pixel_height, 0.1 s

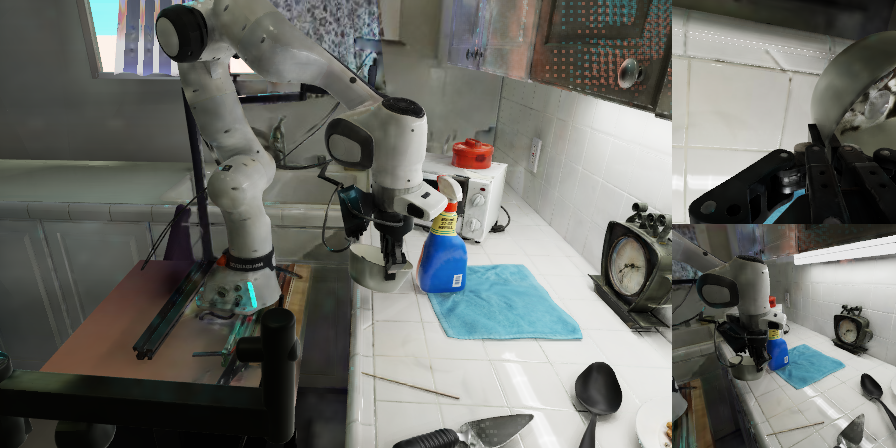R 110 425 751, 1 98 18, -12 -17 98, 6. Camera 741, 0 39 92, 100 0 0

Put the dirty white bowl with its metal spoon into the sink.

R380262314500499493494
